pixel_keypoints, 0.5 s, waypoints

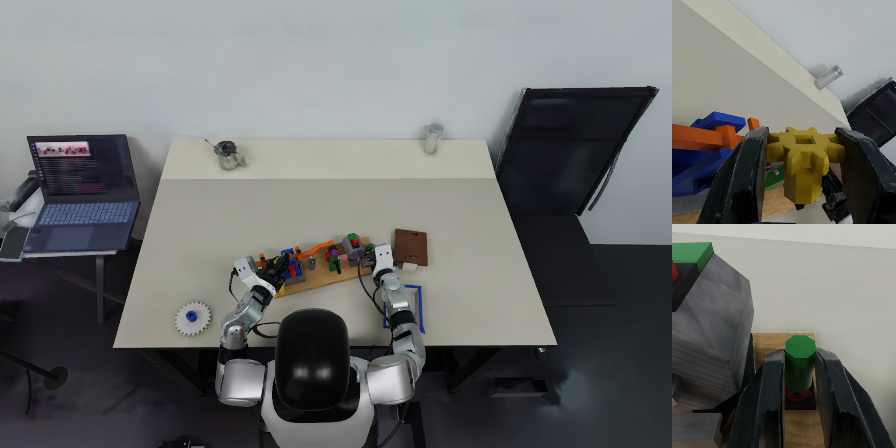R 105 73 1191, -28 -61 74, 96 -21 19, 14. L -140 85 1008, 34 -67 66, 71 -28 -65, 35. Camera 1068, 2 -57 -82

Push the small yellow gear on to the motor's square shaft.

R549578500531537501538535499 L442594517469535501465535481
